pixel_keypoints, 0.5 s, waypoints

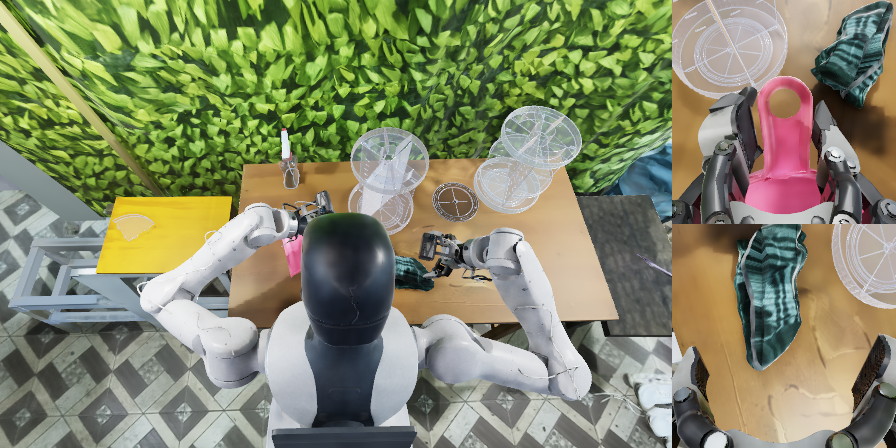R 265 93 1107, -58 11 80, 23 -93 30, 120. L 0 8 1156, 84 2 55, 26 87 -42, 41. Camera 1208, -1 -46 -89

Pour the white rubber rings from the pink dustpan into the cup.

R625546500586584499594512501 L466517545496527565494519550
